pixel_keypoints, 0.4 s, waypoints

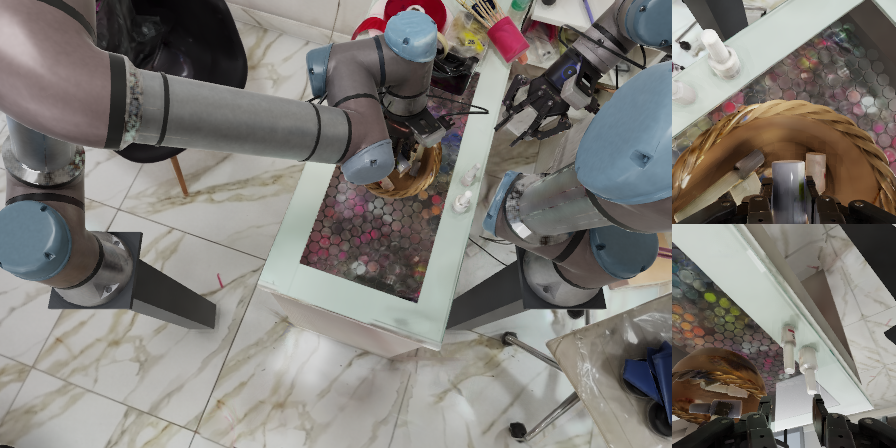R 331 -172 848, -57 62 54, 59 77 -25, 37. L 129 -135 909, 6 45 89, -84 50 -19, 28. Camera 897, 1 -33 -95

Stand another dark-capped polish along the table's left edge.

R723293499662353499680381500 L525297444538357455547352439
